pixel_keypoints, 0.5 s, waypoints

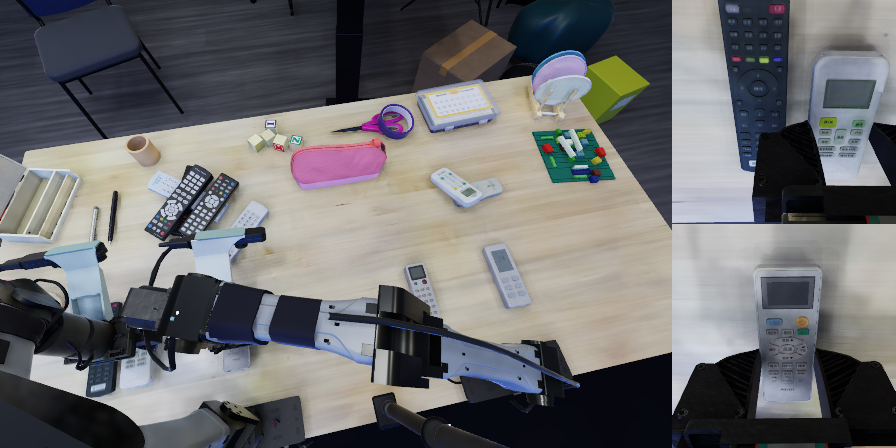R -193 212 599, -10 44 89, 98 -12 17, 47. L -377 232 592, 3 44 90, 98 -19 6, 54. Camera 661, 0 -41 -91

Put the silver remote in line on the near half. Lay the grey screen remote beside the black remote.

R387647510395663516407659503 L258674508312680506294685509
